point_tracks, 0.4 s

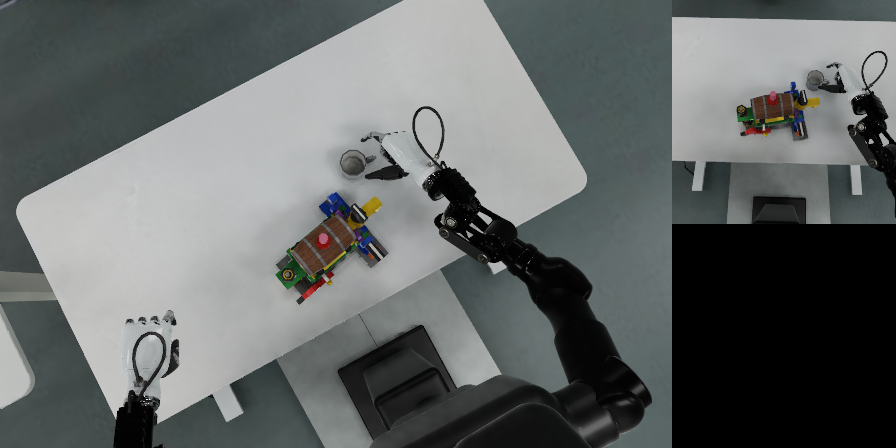R 66 -142 1338, -94 13 33, -12 -99 4, 69, tips -69 117 185, -61 196 193, -65 125 143, -84 131 131, -103 137 120. L -293 200 1124, 32 -11 94, -13 -99 -7, 26, tips 38 114 195, 42 173 210, 45 124 155, 66 127 146, 87 134 139. Camera 1395, 0 -11 -99
0: (420.0, 149.8, 1.299)
1: (368.6, 179.2, 1.336)
2: (363.6, 139.0, 1.340)
3: (-0.069, 0.117, 0.185)
4: (-0.061, 0.196, 0.193)
5: (-0.065, 0.125, 0.143)
6: (-0.084, 0.131, 0.131)
7: (-0.103, 0.137, 0.120)
10: (135.1, 352.9, 1.011)
11: (174.1, 320.8, 1.122)
12: (177.8, 345.1, 1.125)
13: (0.038, 0.114, 0.195)
14: (0.042, 0.173, 0.210)
15: (0.045, 0.124, 0.155)
16: (0.066, 0.127, 0.146)
17: (0.087, 0.134, 0.139)

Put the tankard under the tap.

0: (411.9, 152.7, 1.320)
1: (361.6, 182.7, 1.357)
2: (356.4, 140.6, 1.361)
10: (135.0, 353.2, 1.011)
11: (173.6, 319.2, 1.122)
12: (178.1, 347.1, 1.126)
14: (0.042, 0.172, 0.210)
